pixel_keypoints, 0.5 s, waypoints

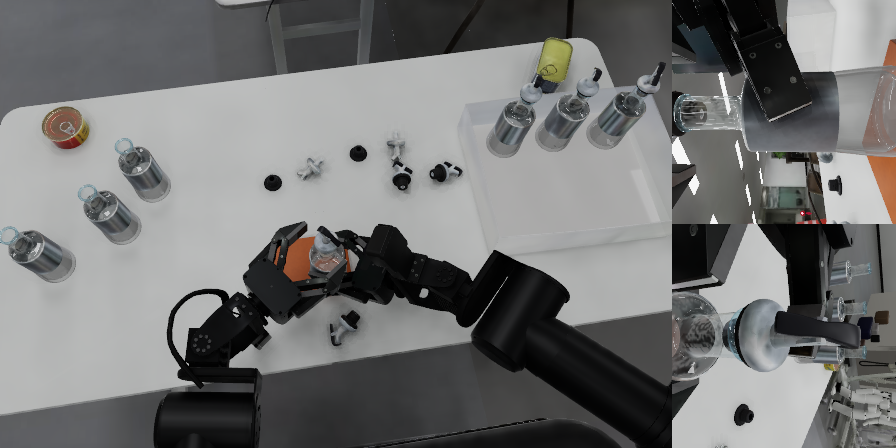R -18 55 835, -84 -17 52, 38 -86 34, 58. L -17 31 759, 71 -64 31, -71 -66 25, 74. Camera 879, 0 -37 -93

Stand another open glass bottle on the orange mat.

R578552474503543484512512468 L397634484439513485486585490
